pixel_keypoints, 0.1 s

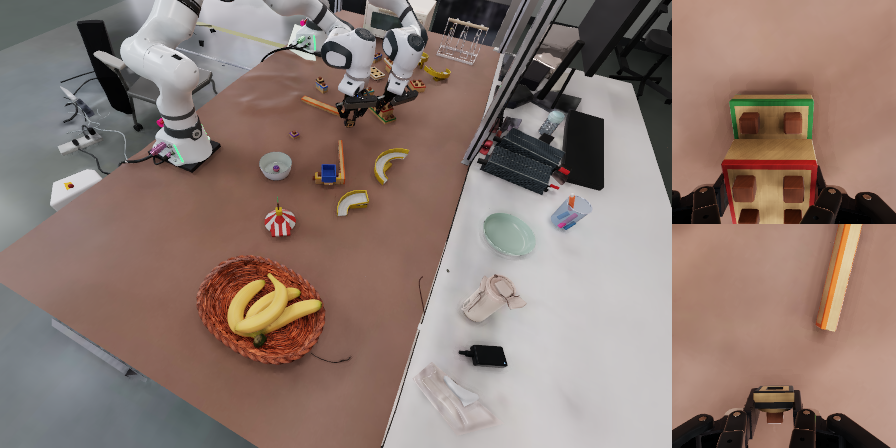R 57 -428 1279, -10 56 82, -96 15 -22, 31. L 222 -531 1422, -19 38 91, -86 38 -34, 64. Camera 851, 7 -59 -81

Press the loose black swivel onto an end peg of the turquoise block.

R516307502515345500511346505 L557301500543332505551329495
